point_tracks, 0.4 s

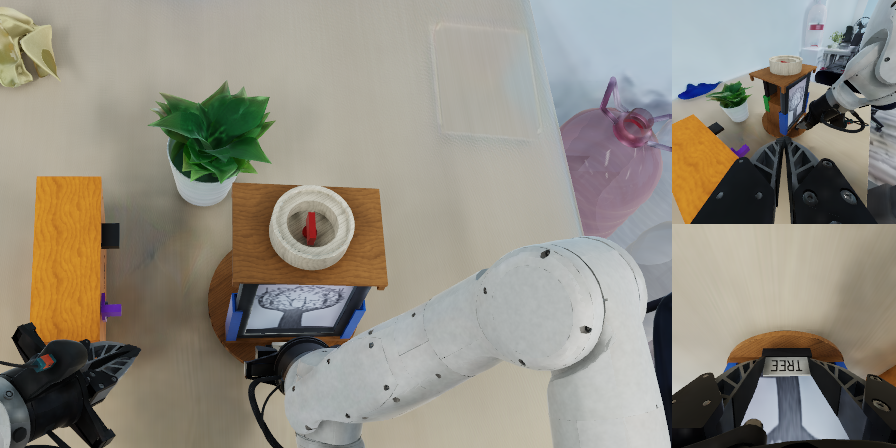R -58 167 1184, -21 -8 98, -98 -1 -21, 55. L -227 143 955, 56 -21 80, 64 73 -25, 0. Camera 1170, 19 -46 -87
0: (308.6, 369.3, 1.067)
1: (320.4, 347.8, 1.192)
2: (265.1, 348.6, 1.177)
10: (34.4, 397.3, 0.859)
11: (131.9, 363.4, 0.953)
12: (121.2, 349.2, 0.958)

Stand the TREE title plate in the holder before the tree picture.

0: (309.3, 374.2, 1.069)
1: (325.7, 353.9, 1.195)
2: (261.5, 355.1, 1.177)
10: (34.6, 397.6, 0.859)
11: (131.9, 363.4, 0.953)
12: (121.3, 349.2, 0.958)
